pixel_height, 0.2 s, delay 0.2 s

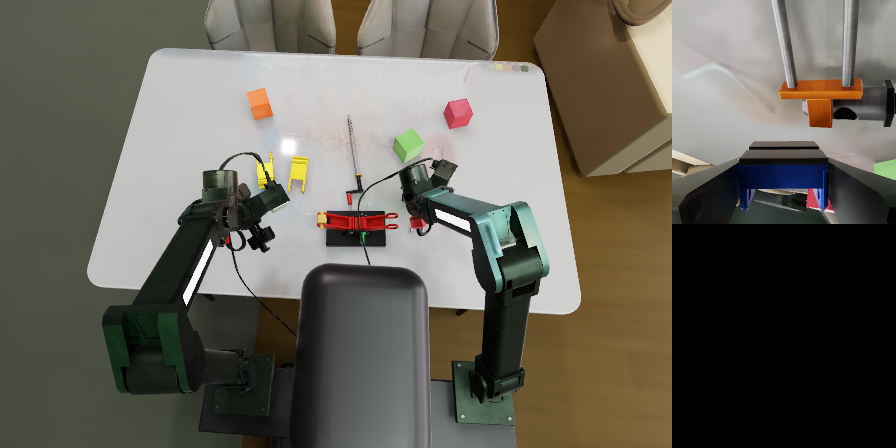R 271 896 405, 49 74 47, -81 18 56, 55. L -186 798 308, 20 91 37, -50 -23 83, 65. Camera 949, -1 94 34, 100 1 0

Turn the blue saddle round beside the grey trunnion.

R443191059475439479459 L260217151500500500501
